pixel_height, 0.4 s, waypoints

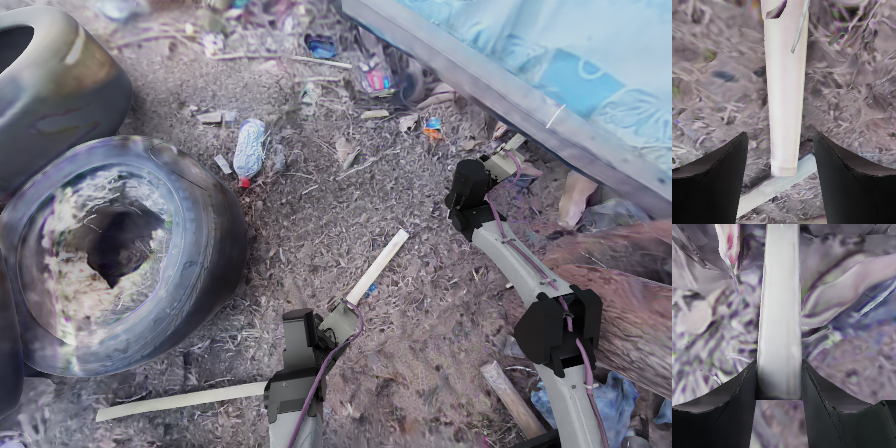R 393 672 294, 71 26 66, 69 -1 -73, 30. L -82 650 -169, 11 99 11, 78 -2 -62, 49. Camera 719, -5 98 21, 100 5 0

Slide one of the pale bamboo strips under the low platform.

R488168044499499500470 L317346069500500500499
